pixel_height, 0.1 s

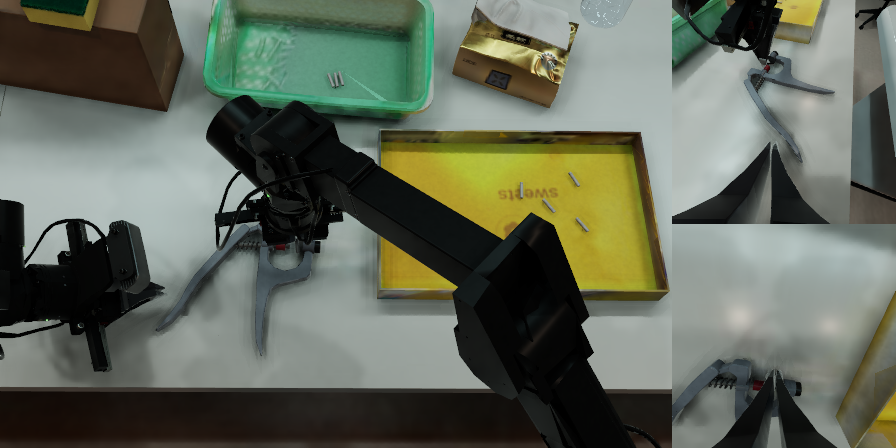R -32 833 339, 1 100 8, 99 -2 12, 2. L -189 817 262, 73 64 22, 28 2 -96, 0. Camera 850, 2 92 39, 100 -2 0

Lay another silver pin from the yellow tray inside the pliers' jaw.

R295232015501500502498 L152292033
